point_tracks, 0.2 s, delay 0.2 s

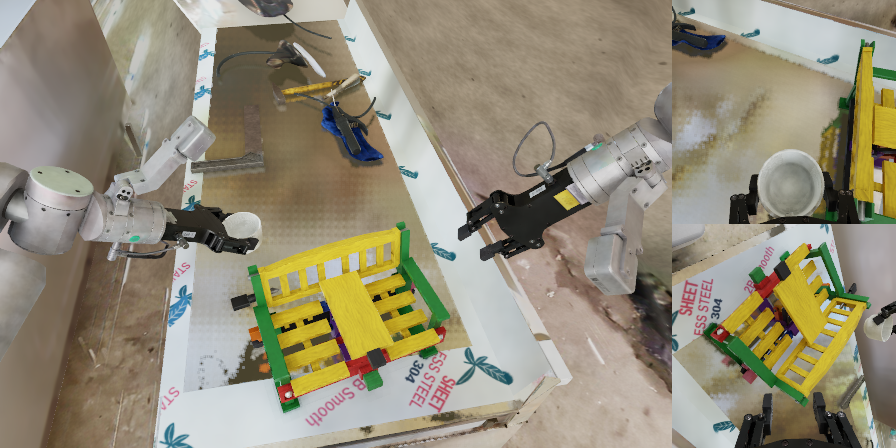R 188 21 555, -63 48 61, -75 -59 -30, 39. L -154 11 665, 62 9 78, 61 57 -55, 60. Camera 694, 0 -68 -73
0: (568.7, 191.4, 0.482)
1: (494.6, 253.0, 0.564)
2: (465.6, 227.0, 0.546)
10: (166.4, 223.8, 0.571)
11: (250.4, 246.0, 0.643)
12: (225.7, 216.5, 0.687)

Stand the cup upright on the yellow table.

0: (581.4, 190.4, 0.490)
1: (504.8, 252.2, 0.568)
2: (477.1, 223.1, 0.553)
10: (170.7, 212.7, 0.490)
11: (261.6, 237.1, 0.563)
12: (250.8, 218.9, 0.587)
